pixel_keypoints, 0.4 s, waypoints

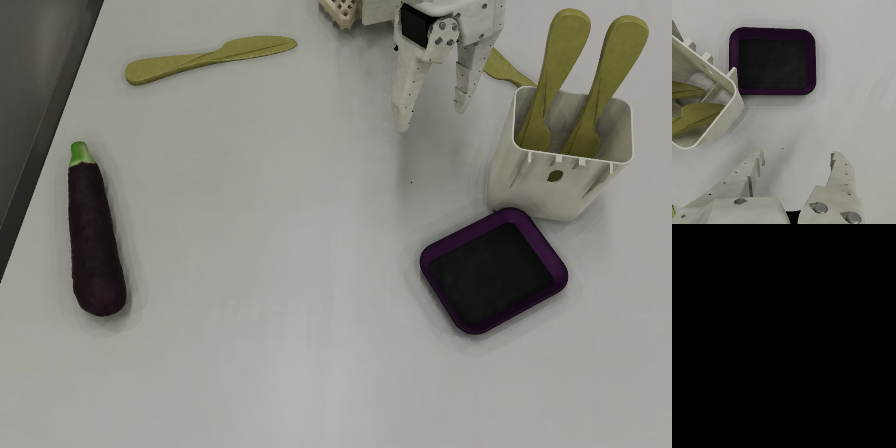R 81 -90 457, 11 74 66, -89 37 -27, 44. Camera 495, -1 -43 -90

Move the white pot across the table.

R664105417675315434626331469
